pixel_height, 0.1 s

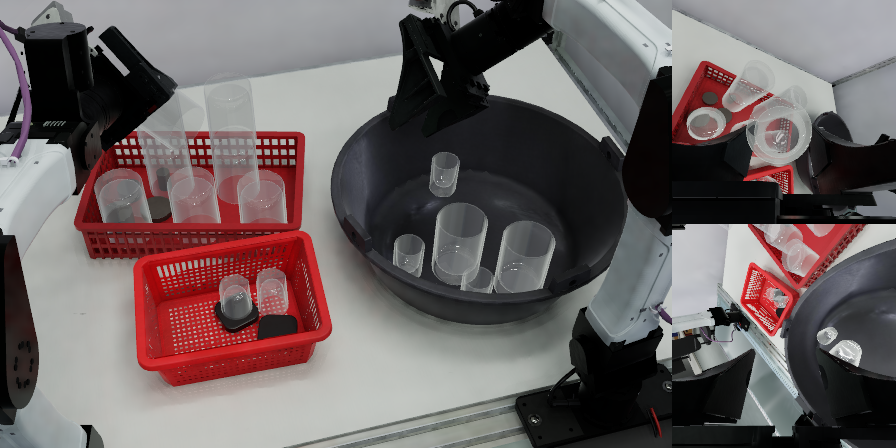R 92 634 777, -77 64 2, 53 62 58, 83. L -230 630 814, 11 32 94, 76 -63 13, 65. Camera 885, 0 72 69, 100 0 0

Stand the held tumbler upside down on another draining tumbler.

R446152214508491470499 L122100244497503532458
